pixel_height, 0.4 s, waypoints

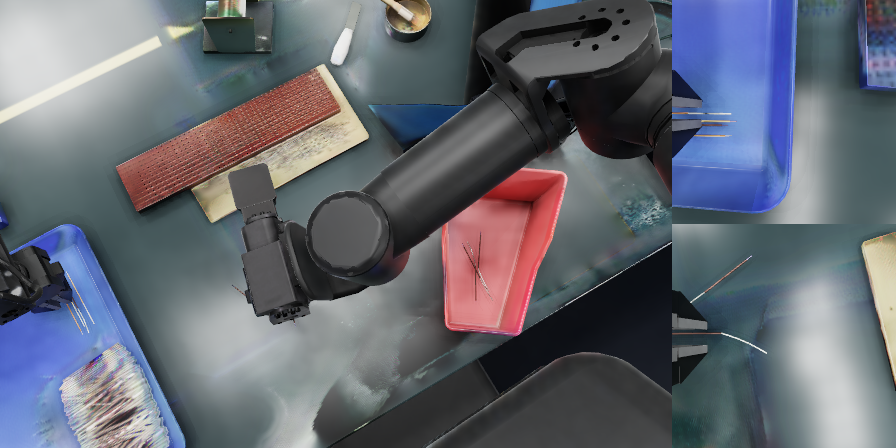R -62 799 122, 0 100 0, 96 0 30, 12. L -370 806 123, 0 100 1, 85 0 53, 9. Camera 836, 0 96 27, 100 0 0

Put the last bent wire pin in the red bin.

R285296036500500500501 L059298026499501500498
